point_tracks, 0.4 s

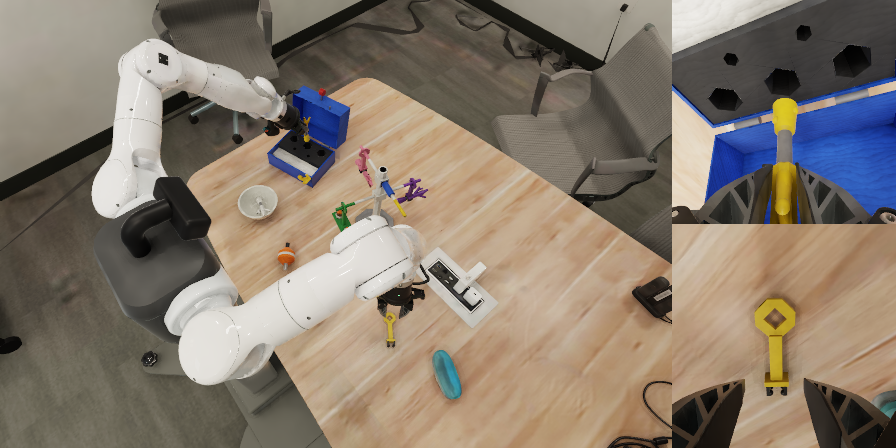R 153 252 1093, -1 76 65, 100 3 -2, 39. L -103 -328 1358, 47 13 87, -58 -71 41, 13. Camera 1146, 0 -51 -86
0: (397.1, 287.6, 1.015)
1: (381.4, 316.0, 1.094)
2: (403.0, 316.8, 1.093)
10: (285.1, 114.2, 1.253)
11: (303.0, 124.3, 1.364)
12: (308.3, 130.3, 1.351)

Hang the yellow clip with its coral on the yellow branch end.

0: (396.8, 293.7, 1.027)
1: (381.6, 321.2, 1.107)
2: (402.6, 321.8, 1.106)
10: (285.1, 114.3, 1.253)
11: (303.5, 124.9, 1.363)
12: (307.8, 129.7, 1.352)
